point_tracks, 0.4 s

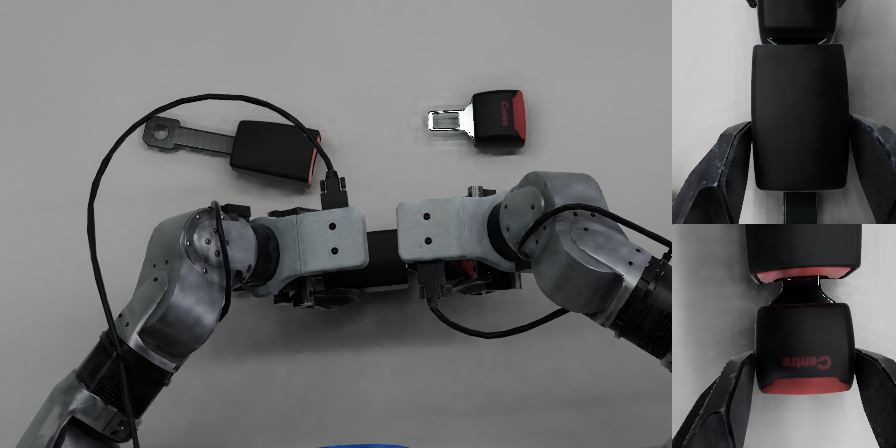R 105 26 955, -34 20 92, -4 -98 20, 51. L 13 33 953, 70 8 71, 9 98 -20, 49. Camera 964, 0 -20 -98
0: (523.5, 226.3, 0.845)
1: (458.1, 294.0, 0.948)
2: (453.2, 214.6, 0.963)
10: (247.6, 253.3, 0.867)
11: (354.7, 301.4, 0.946)
12: (347.4, 223.6, 0.960)

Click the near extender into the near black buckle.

0: (511.8, 228.3, 0.845)
1: (445.6, 286.3, 0.949)
2: (441.0, 225.4, 0.960)
10: (248.5, 253.8, 0.867)
11: (355.6, 293.4, 0.946)
12: (350.5, 232.9, 0.957)
